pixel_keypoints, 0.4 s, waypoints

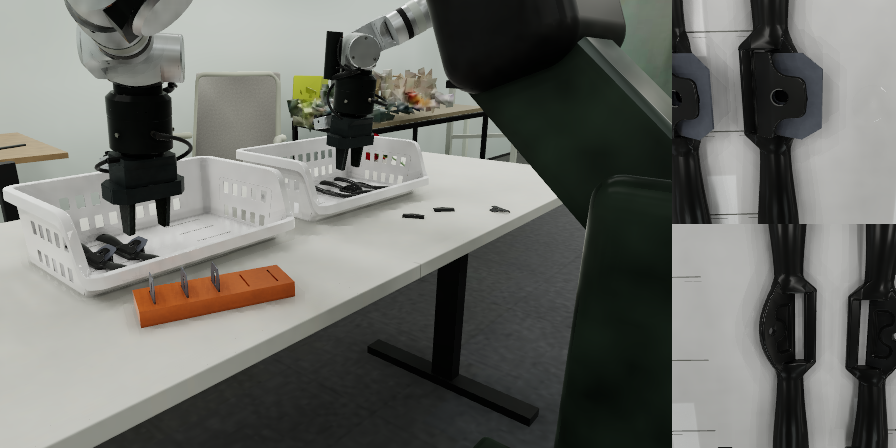R 29 -136 1171, -8 93 37, 69 -21 69, 37. L -289 -4 802, -7 93 37, 67 -23 70, 45. Camera 307, 0 -95 -30

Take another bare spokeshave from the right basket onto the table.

R518329500503412498522407502 L315322457340445446292448456
